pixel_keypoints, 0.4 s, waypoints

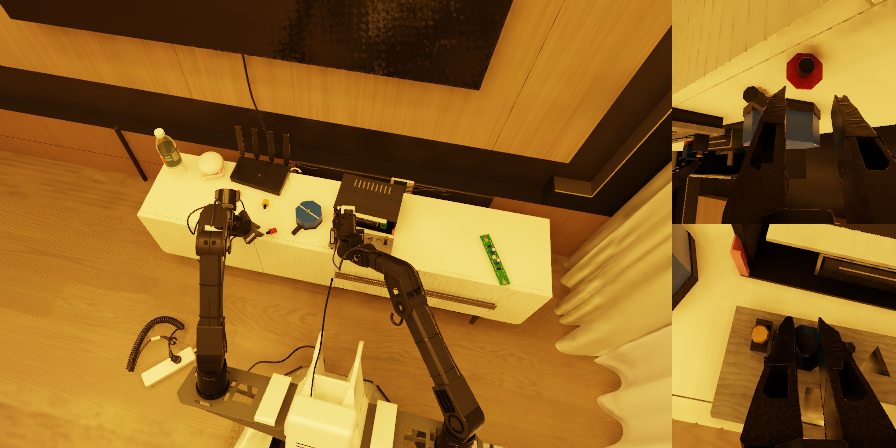R 38 16 1435, 4 -33 94, 100 4 -2, 10. L -253 22 1456, 47 17 86, -52 -74 43, 22. Camera 1320, 1 -51 -86

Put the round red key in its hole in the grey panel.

R511527502508508502514507502 L402502504423502505430519502
